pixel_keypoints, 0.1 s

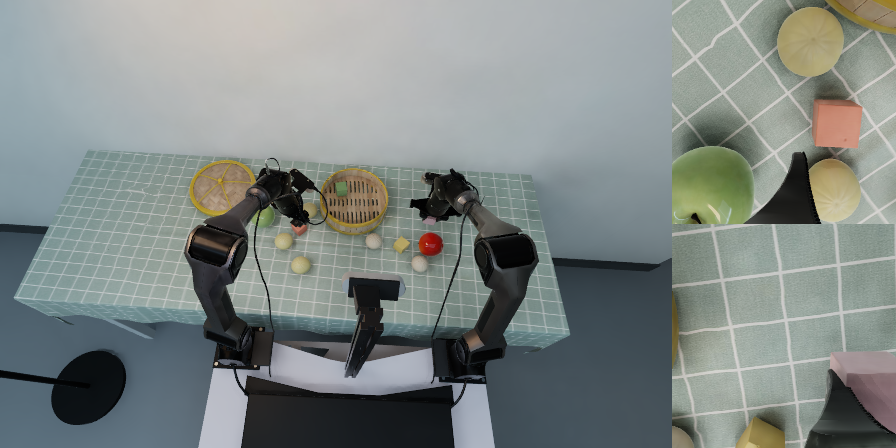R 286 -23 1093, 2 33 94, 98 20 -9, 31. L -124 -26 1065, 10 35 93, 72 62 -31, 59. Camera 1024, 1 -48 -88

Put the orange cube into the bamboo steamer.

R603466500587487500601491500 L449466511469504507449478510
